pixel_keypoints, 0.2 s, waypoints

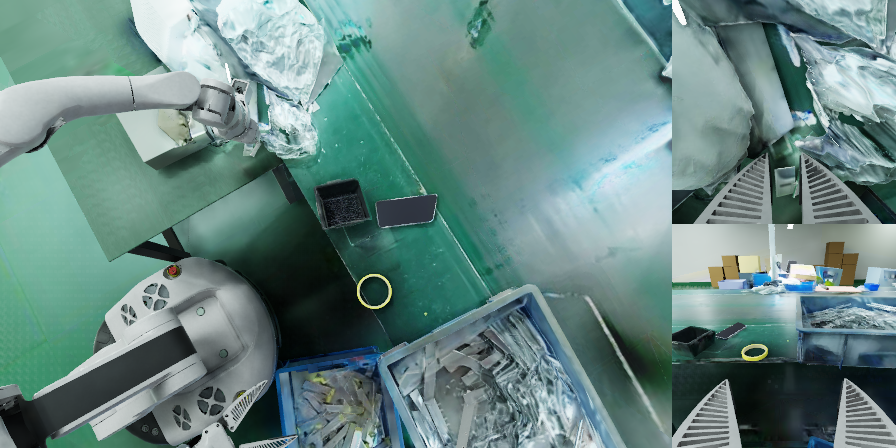R -127 407 1026, 79 -41 45, 51 85 -12, 119. L -235 -232 1267, 2 3 100, 97 25 -3, 31. Camera 1247, 1 -15 -99

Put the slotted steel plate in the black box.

L404359506425378506404371506
